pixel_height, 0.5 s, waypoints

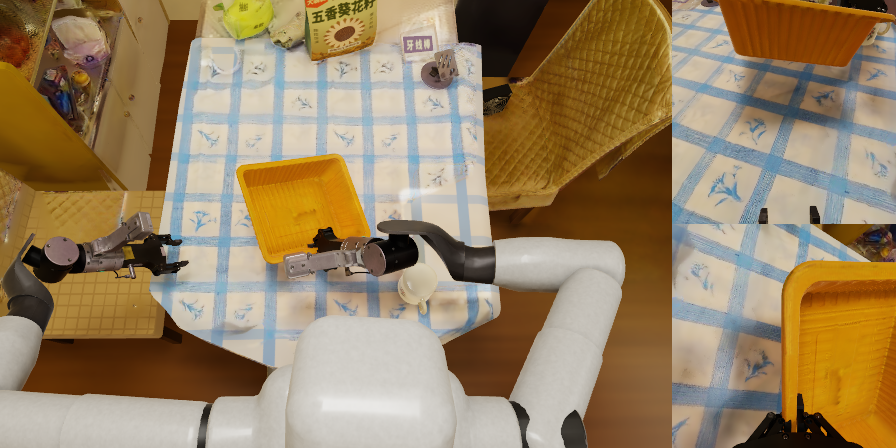R -38 1042 325, -56 77 29, -14 -43 89, 4. L -341 1083 325, 66 70 26, 36 1 -93, 45. Camera 1174, 1 94 34, 100 -1 0

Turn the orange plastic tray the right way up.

R324258098517461459497 L177253092500500500499
